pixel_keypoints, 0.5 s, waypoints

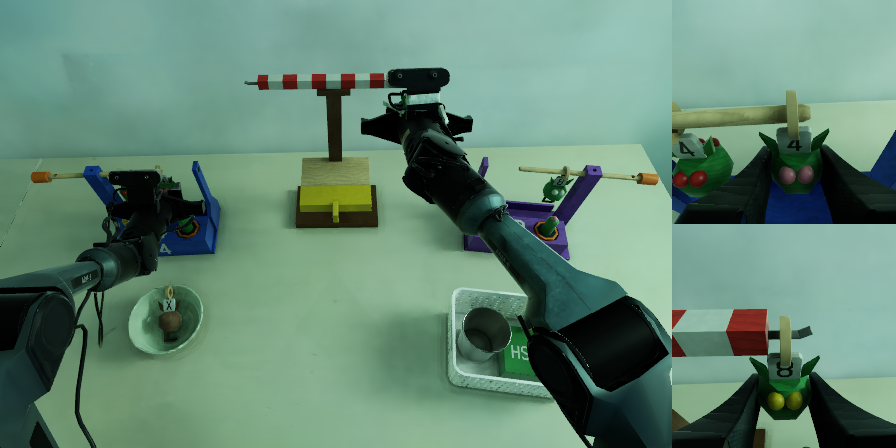R 120 -185 718, 1 -53 85, 100 -1 -2, 36. L -324 -65 842, -7 -53 85, 100 -2 7, 36. Camera 766, -2 -56 -83

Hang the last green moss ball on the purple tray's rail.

R585370499559331500589330499 L314498500345450500319449500
